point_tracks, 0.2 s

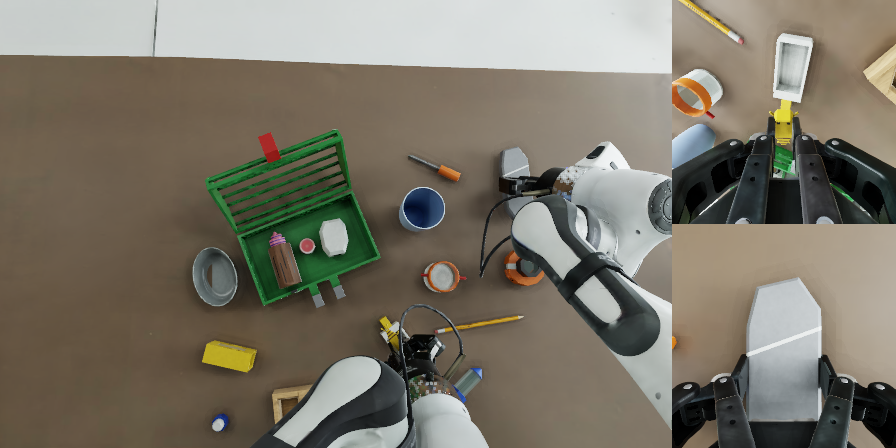R 368 -86 885, -17 -19 97, 98 -4 17, 61. L 108 210 751, -7 -19 98, -73 68 8, 17. Camera 875, 2 -15 -99
0: (555.7, 188.3, 0.769)
1: (498.4, 182.4, 0.878)
2: (534.5, 181.5, 0.892)
10: (415.8, 382.8, 0.633)
11: (390.6, 352.1, 0.752)
12: (406.2, 338.1, 0.749)

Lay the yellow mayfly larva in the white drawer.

0: (551.2, 185.3, 0.775)
1: (504.9, 179.3, 0.888)
2: (522.9, 178.9, 0.894)
10: (439.9, 388.6, 0.644)
11: (407.0, 354.1, 0.759)
12: (415.9, 346.9, 0.760)
